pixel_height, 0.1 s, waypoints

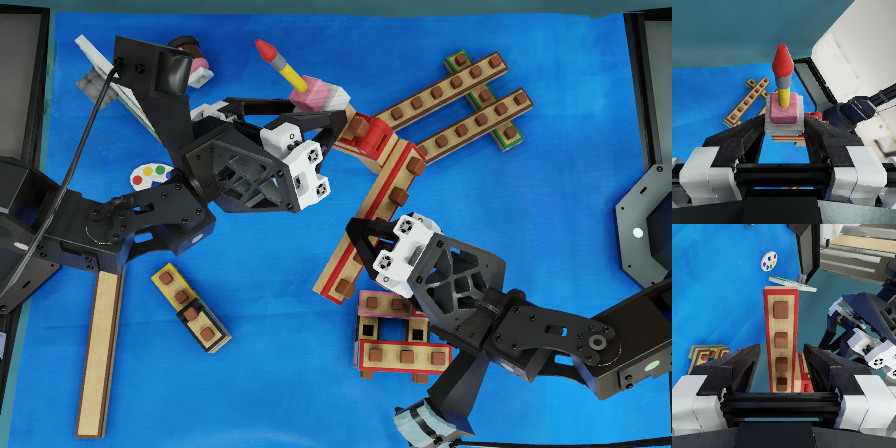R 41 511 102, -68 55 48, -52 -83 20, 48. L -12 479 214, 70 34 63, 68 -56 -47, 37. Camera 770, 1 97 23, 100 -1 0

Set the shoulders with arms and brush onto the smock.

R367244256500500500499 L316115294502502500463
